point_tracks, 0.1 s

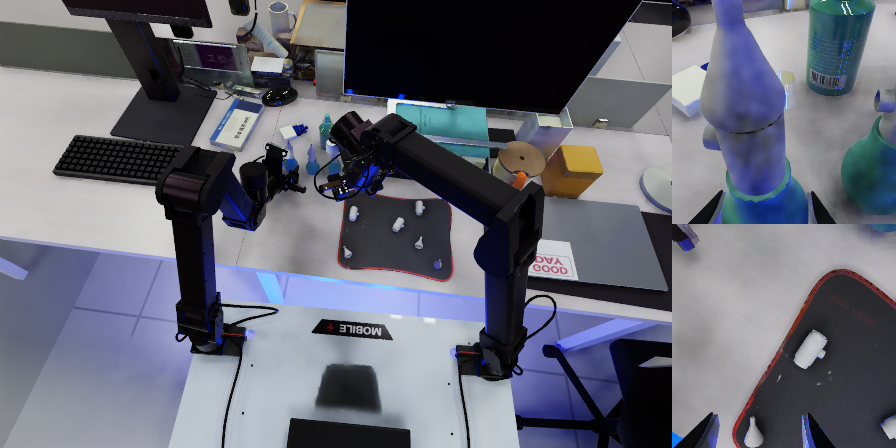R 30 -70 823, -22 30 93, 91 -27 30, 41. L -127 -162 1004, 40 -59 70, 90 38 -19, 38. Camera 819, 1 -49 -87
0: (364.6, 170.4, 0.712)
1: (336.8, 196.7, 0.814)
2: (361.1, 190.1, 0.833)
10: (267.3, 188.2, 0.920)
11: (299.5, 169.2, 0.998)
12: (281.2, 161.9, 1.009)

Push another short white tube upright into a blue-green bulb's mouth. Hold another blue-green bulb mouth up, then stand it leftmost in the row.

0: (361.4, 172.1, 0.735)
1: (337.3, 197.3, 0.840)
2: (362.9, 194.4, 0.853)
10: (267.2, 189.0, 0.923)
11: (293.0, 167.0, 1.004)
12: (286.6, 164.5, 1.008)
